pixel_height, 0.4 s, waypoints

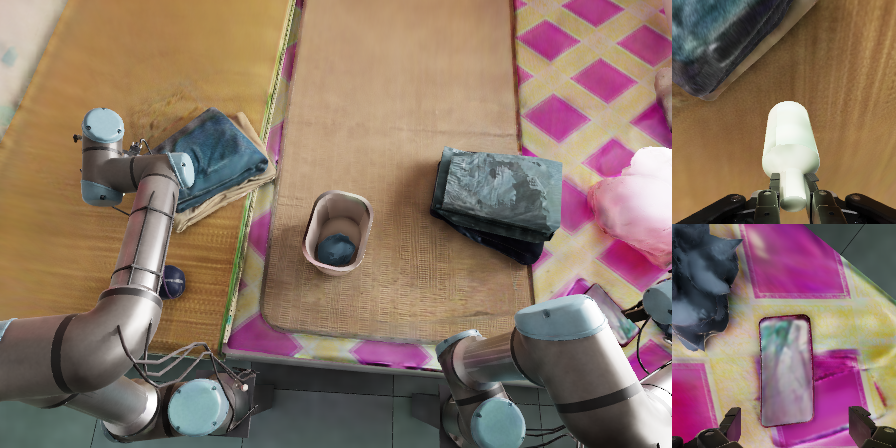R 772 1114 189, 0 100 0, -81 0 -58, 87. L -628 1029 517, -50 86 7, -13 0 -99, 23. Camera 1253, 0 94 34, 100 0 0

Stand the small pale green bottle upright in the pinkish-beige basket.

R636304139500500500501 L170154242499539499477
